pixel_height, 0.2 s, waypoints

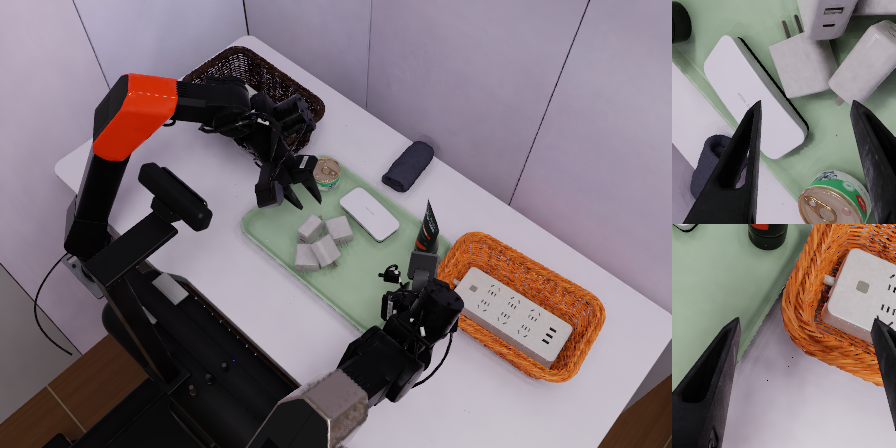R 148 943 484, 28 53 80, 96 -12 -26, 63. L -54 991 697, 50 81 -30, -83 55 8, 43. Camera 1115, 0 84 55, 100 0 0

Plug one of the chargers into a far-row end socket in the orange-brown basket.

R416303137481474499499 L312203112521520512499
